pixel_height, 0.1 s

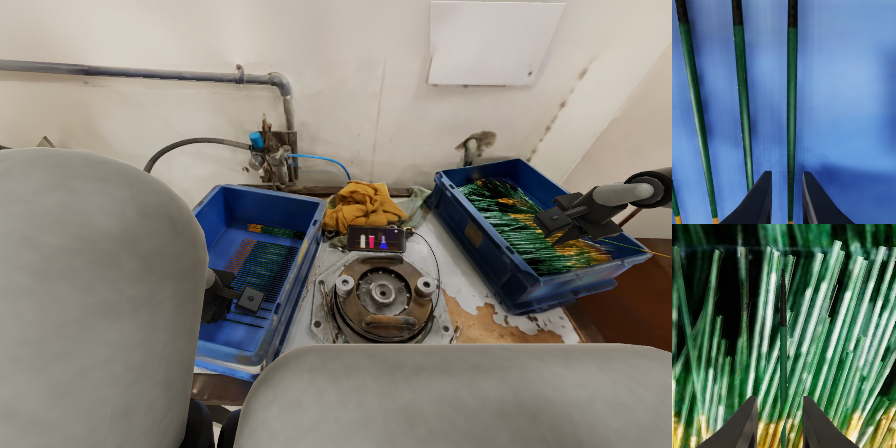R 481 422 366, -5 99 13, -26 -14 96, 19. L -241 524 241, 1 100 0, -20 0 -98, 13. Base. Camera 561, 0 72 70, 100 0 0

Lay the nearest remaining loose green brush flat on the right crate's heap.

R557235151501500500501 L223314037500500500501 B500500500
